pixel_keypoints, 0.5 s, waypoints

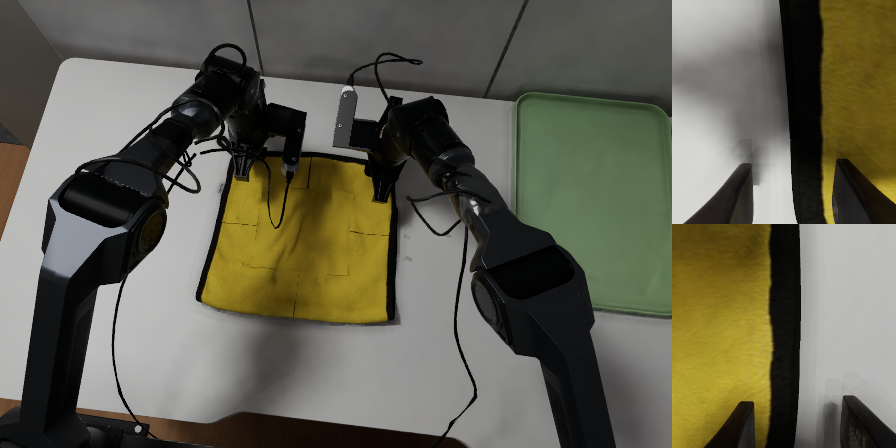R 65 -107 940, -17 9 98, 16 -98 12, 37. L -130 -130 952, 3 24 97, -13 96 -23, 35. Camera 867, 0 -35 -94

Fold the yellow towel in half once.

R563395506541454499546410506 L418351504421421502430372505
